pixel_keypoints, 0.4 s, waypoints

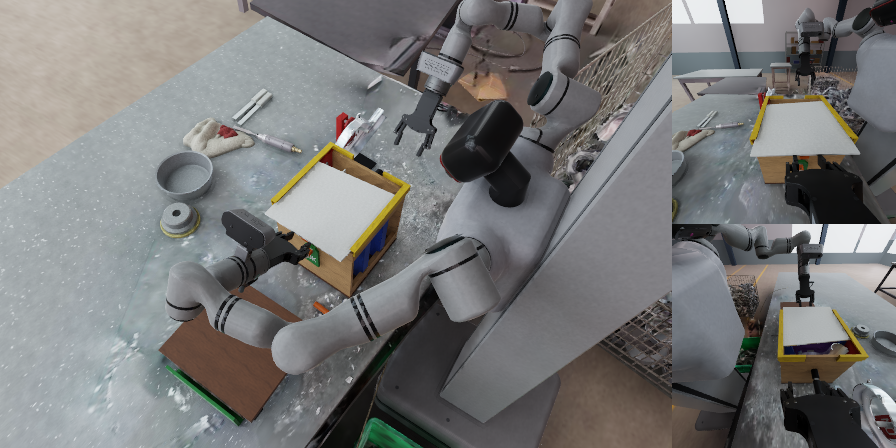R 180 -194 1115, -38 86 35, -81 -49 32, 59. L -87 40 999, 48 -23 85, 81 50 -32, 43. Camera 1090, 0 -56 -83

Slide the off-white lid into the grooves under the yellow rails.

R595312500588393499558371501 L436537514481526511457503513
